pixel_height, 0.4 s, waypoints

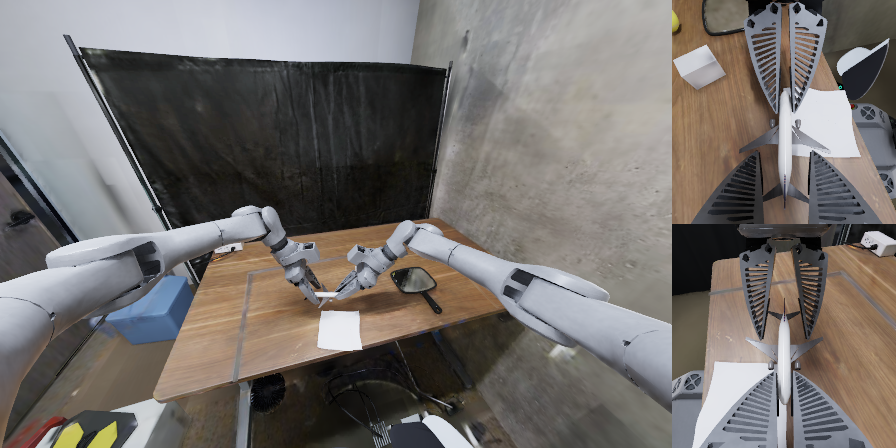R 13 599 529, -65 76 0, 0 0 100, 17. L -68 598 530, 43 90 0, 0 0 -100, 60. Base. Camera 704, 0 50 87, 100 0 0

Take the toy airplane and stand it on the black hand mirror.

R340294101500503500484 L302286160502486493502 B500500500
